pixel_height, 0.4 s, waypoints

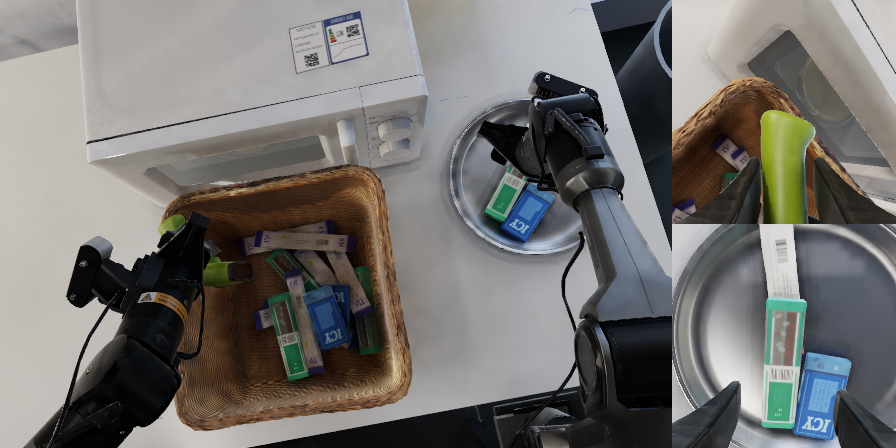R 200 791 248, 7 99 11, 87 -1 -50, 58. L -240 633 115, -8 74 67, 52 -54 66, 31. Camera 889, -10 97 21, 100 10 0

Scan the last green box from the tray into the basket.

R522169029500498500492 L186243256500500500469
